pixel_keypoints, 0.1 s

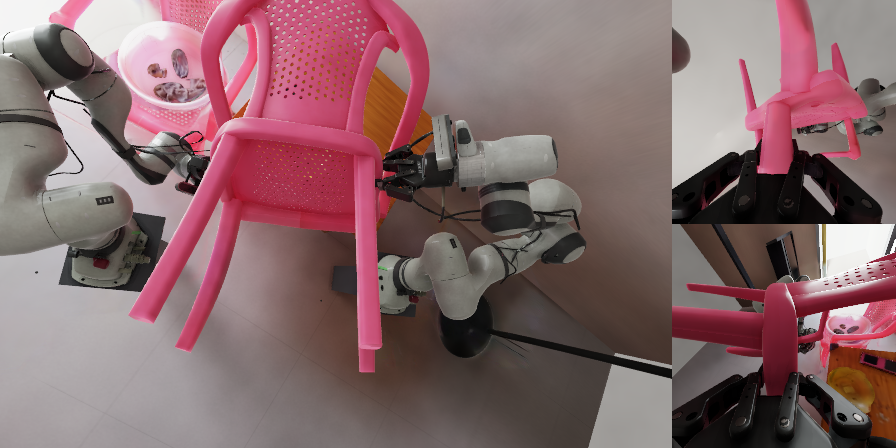R 76 -105 693, -96 6 27, 9 -87 48, 36. L -311 -149 892, 70 19 -69, 65 25 72, 46. Camera 1125, 34 -13 -93

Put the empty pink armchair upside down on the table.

R600381537545396533545387511 L378417508401417493393411527
